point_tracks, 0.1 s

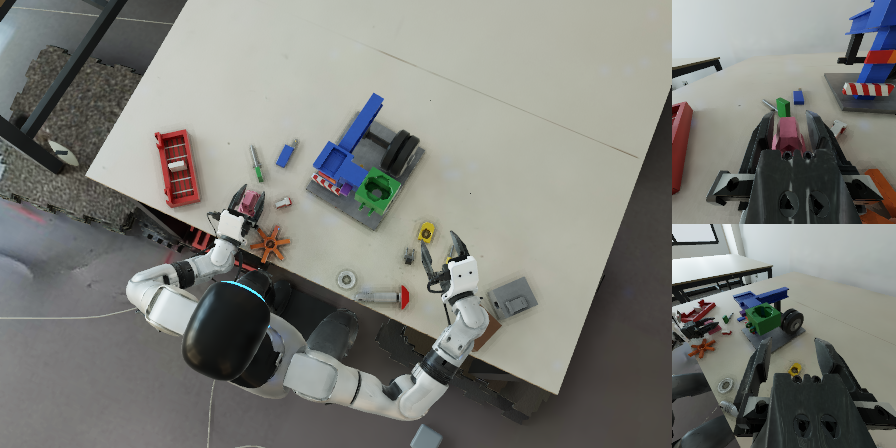R 201 32 1201, -29 -87 41, 96 -29 7, 57. L -190 -74 1411, 38 -90 22, 92 37 -8, 41. Camera 1398, 0 -23 -97
0: (461.3, 296.5, 1.152)
1: (419.9, 246.2, 1.198)
2: (456.8, 234.9, 1.204)
10: (231.6, 239.1, 1.385)
11: (265.5, 196.9, 1.409)
12: (241.4, 187.2, 1.414)

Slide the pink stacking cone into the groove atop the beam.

0: (461.2, 296.4, 1.152)
1: (419.8, 246.1, 1.198)
2: (456.7, 234.9, 1.204)
10: (231.7, 237.9, 1.384)
11: (265.2, 195.3, 1.408)
12: (240.7, 185.8, 1.413)
